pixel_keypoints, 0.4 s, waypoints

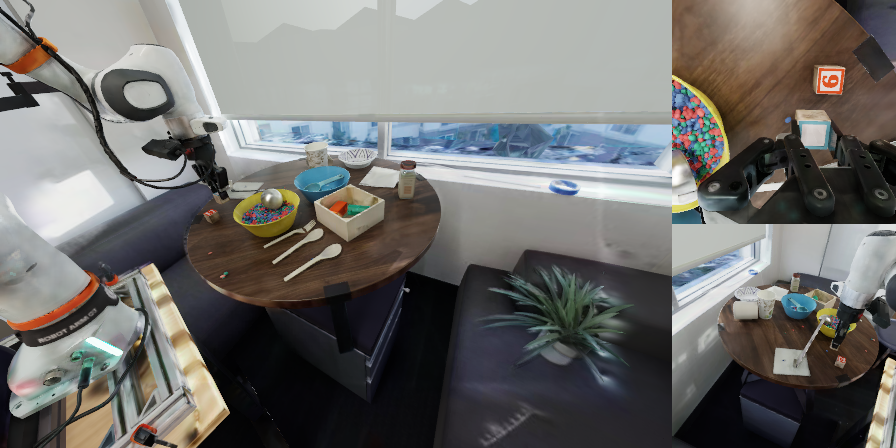R -342 -89 667, 11 80 59, -82 -26 51, 30. Camera 373, -10 -79 -60

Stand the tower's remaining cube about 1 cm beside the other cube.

R368397523388456536384454512
